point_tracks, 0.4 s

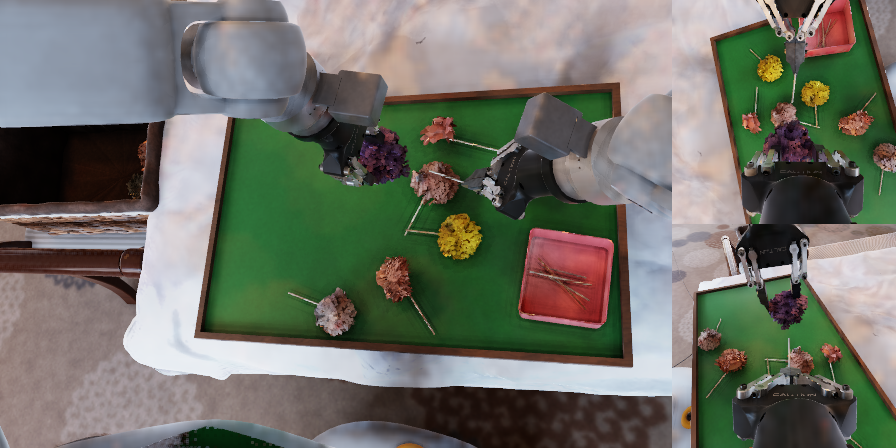R 161 -49 740, -35 3 94, 39 -90 17, 1. L 54 -75 768, 43 23 87, -26 96 -13, 42. Camera 914, -28 -29 -91
0: (530.8, 174.3, 0.628)
1: (463.9, 192.2, 0.738)
2: (469.9, 176.9, 0.742)
10: (338.4, 131.1, 0.663)
11: (372.2, 188.4, 0.764)
12: (384.2, 142.7, 0.772)

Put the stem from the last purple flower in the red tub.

0: (532.8, 174.6, 0.627)
1: (465.6, 191.9, 0.737)
2: (471.3, 177.4, 0.741)
10: (329.6, 121.4, 0.672)
11: (368.8, 162.8, 0.776)
12: (372.2, 148.1, 0.778)
